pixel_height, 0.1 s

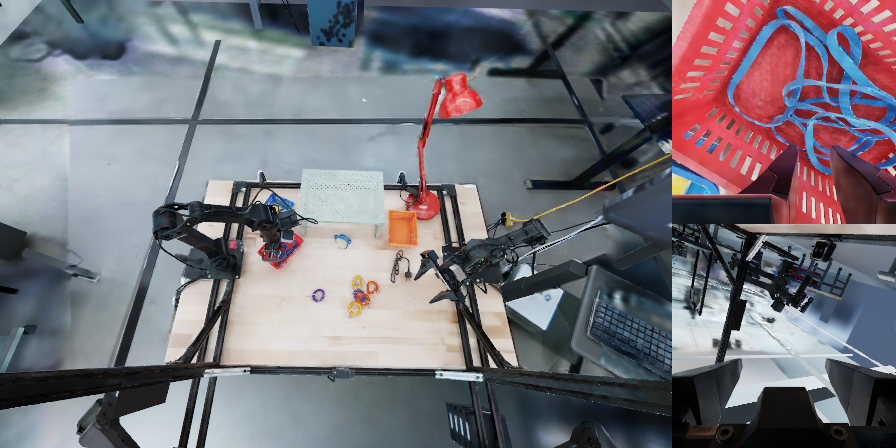R 278 845 176, -82 2 -58, 55 32 -77, 79. L -230 989 379, 0 100 0, -3 0 -100, 17. Camera 1043, 0 90 43, 100 0 0

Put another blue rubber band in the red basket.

R425289198500500500500 L276244088501506501501
